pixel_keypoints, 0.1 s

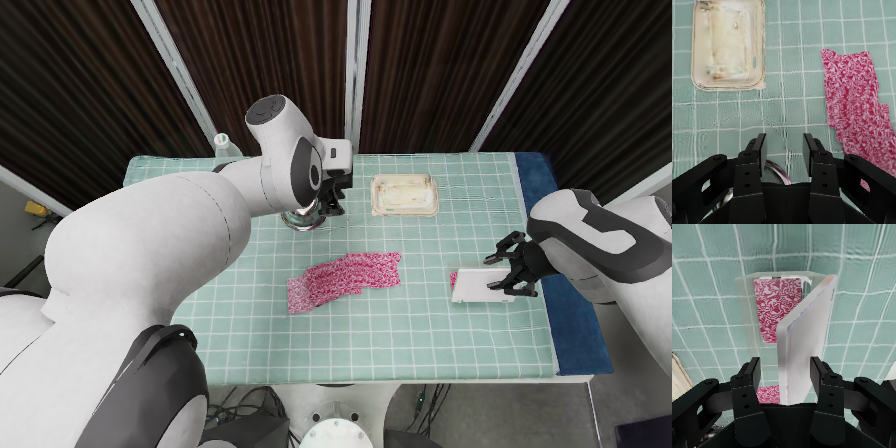R 344 107 801, -42 36 84, -2 92 -40, 46. L 6 -50 843, 35 39 85, -4 92 -40, 33. Camera 896, -1 -40 -92

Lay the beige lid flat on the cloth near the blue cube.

R698548537649542537655599527 L482429500502485498503450501
